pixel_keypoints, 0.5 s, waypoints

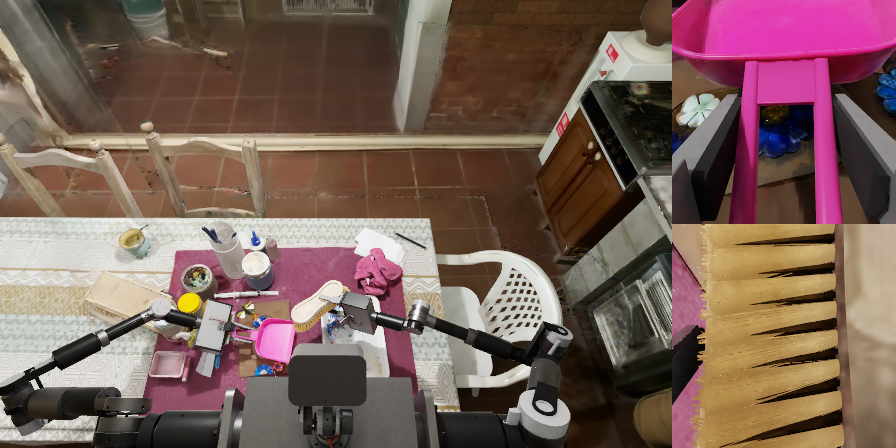R -33 257 1272, -89 -15 43, -22 -69 -69, 68. L -286 364 1298, 85 34 40, -9 84 -53, 32. Camera 1349, 0 -56 -83

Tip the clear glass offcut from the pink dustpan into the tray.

R518630501487629497480613500 L370663490405686492408667488
